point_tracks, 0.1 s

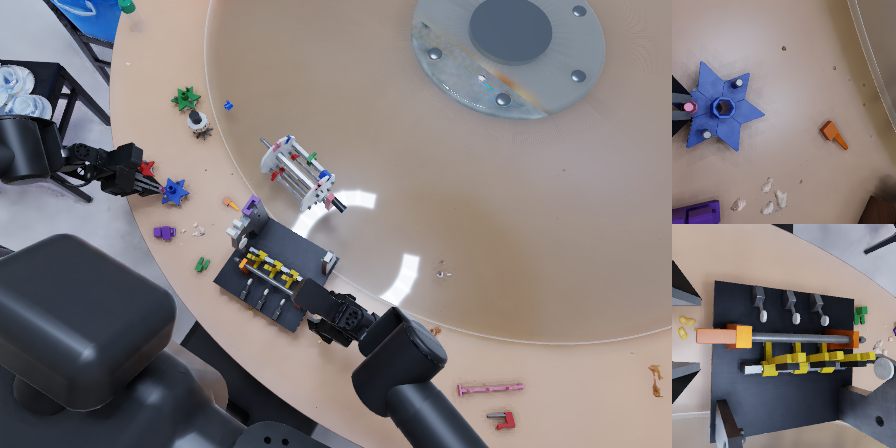R -30 177 843, -43 2 90, 51 -82 26, 43. L -459 -88 1039, 47 25 85, 5 95 -31, 6. Camera 1010, 0 -30 -95
0: (347.8, 322.2, 0.734)
1: (313.0, 324.4, 0.834)
2: (329.1, 297.3, 0.851)
10: (109.5, 172.3, 0.937)
11: (153.6, 194.1, 1.035)
12: (154.6, 184.4, 1.043)

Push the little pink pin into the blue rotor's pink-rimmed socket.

0: (347.9, 322.2, 0.734)
1: (312.9, 324.6, 0.834)
2: (329.2, 297.2, 0.851)
10: (110.5, 173.1, 0.941)
11: (154.4, 193.5, 1.039)
12: (155.1, 186.2, 1.045)
